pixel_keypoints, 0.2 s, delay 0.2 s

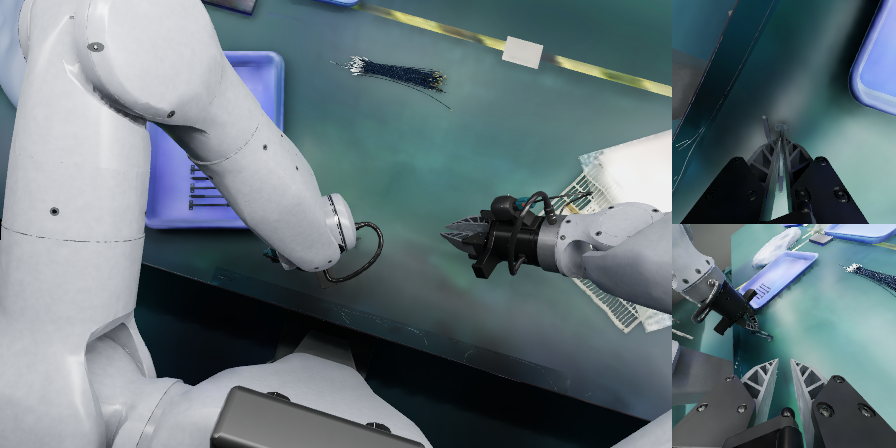R 176 11 739, -68 -9 73, 58 -67 46, 14. L -26 44 845, 1 16 99, -30 -94 16, 3. Camera 855, 0 -15 -99

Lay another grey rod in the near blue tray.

R687525500608520501617502499 L479515445481522453484537454
